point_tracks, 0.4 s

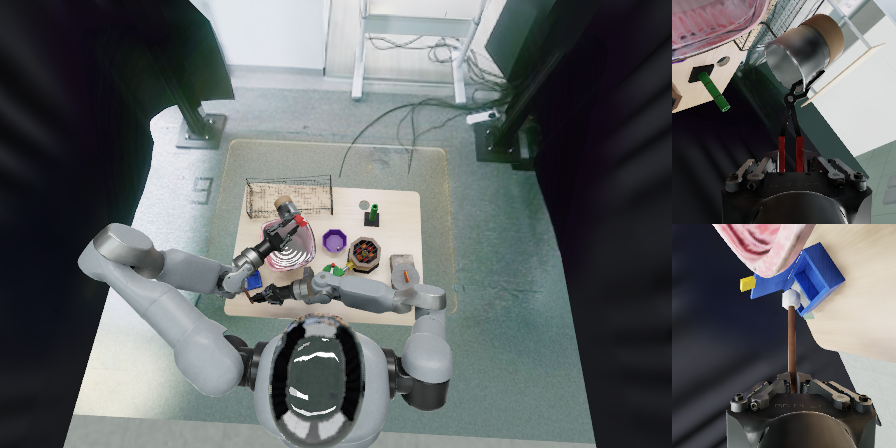R -311 279 1297, -93 23 30, 37 73 58, 9. L -136 -9 1191, 65 -62 44, -53 -79 -32, 28. Camera 1427, 1 -37 -93
0: (280.6, 293.6, 1.261)
1: (250.2, 296.7, 1.288)
2: (254.1, 301.5, 1.305)
10: (270.2, 244.0, 1.138)
11: (292.1, 215.8, 1.183)
12: (300.1, 226.9, 1.198)

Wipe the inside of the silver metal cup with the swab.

0: (281.1, 294.0, 1.272)
1: (251.5, 297.9, 1.302)
2: (254.2, 301.1, 1.314)
10: (270.1, 243.9, 1.138)
11: (294.4, 219.0, 1.187)
12: (297.7, 223.6, 1.194)
